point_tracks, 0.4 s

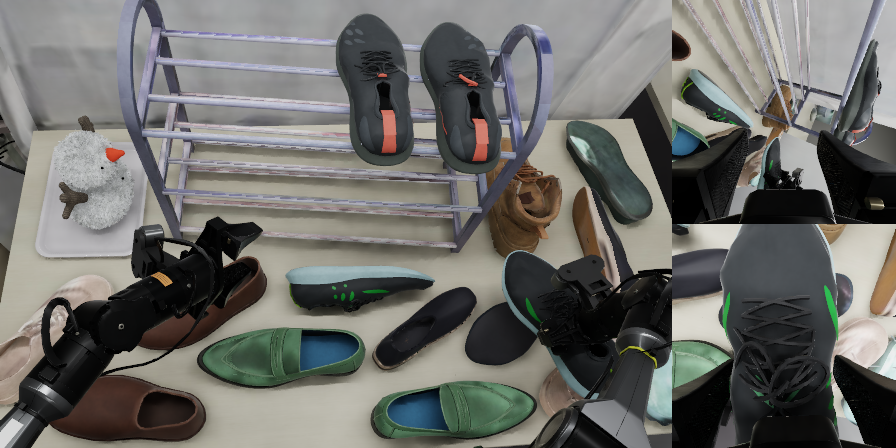R 388 170 931, -10 28 95, 93 -31 19, 95. L -127 37 778, 57 -34 74, 29 -77 -57, 68. Camera 1046, 9 -44 -90
0: (611.5, 317.5, 0.816)
1: (540.4, 338.6, 0.920)
2: (599.5, 315.0, 0.941)
10: (176.2, 287.7, 0.689)
11: (250.6, 226.7, 0.753)
12: (238.3, 273.7, 0.804)

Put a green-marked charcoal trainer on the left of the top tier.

0: (612.7, 317.2, 0.813)
1: (552.0, 333.1, 0.921)
2: (590.4, 318.4, 0.935)
10: (176.3, 287.7, 0.689)
11: (250.8, 226.6, 0.753)
12: (238.3, 273.7, 0.804)
